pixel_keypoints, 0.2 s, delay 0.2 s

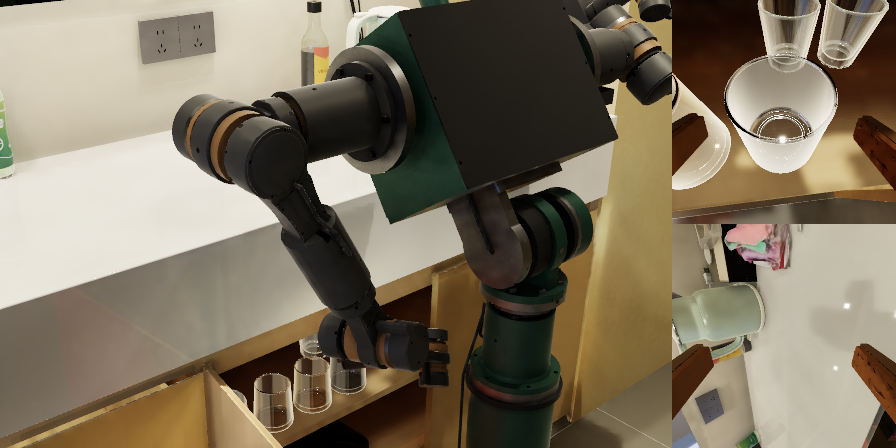R 412 -344 1693, -49 35 80, 40 90 -15, 72. L 44 259 1683, -44 24 86, 84 -23 49, 72. Camera 543, 0 -92 -40

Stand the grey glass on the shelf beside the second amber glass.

R745199500692218500712277500 L553698453561693456516702472
